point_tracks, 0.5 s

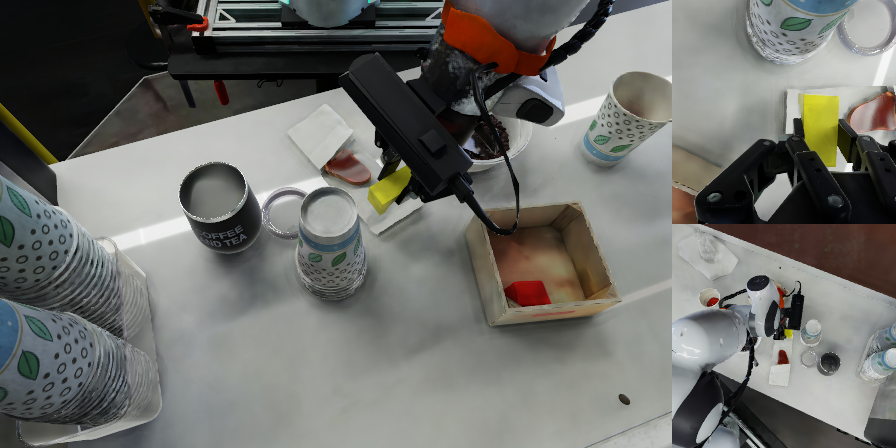R 74 -49 534, -24 49 84, -57 -77 28, 30. Camera 532, -2 -46 -89
0: (439.1, 117.5, 0.433)
1: (408.4, 199.9, 0.527)
2: (383.9, 170.0, 0.541)

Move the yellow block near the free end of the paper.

0: (436.8, 129.0, 0.453)
1: (403.6, 201.5, 0.549)
2: (388.1, 183.0, 0.558)
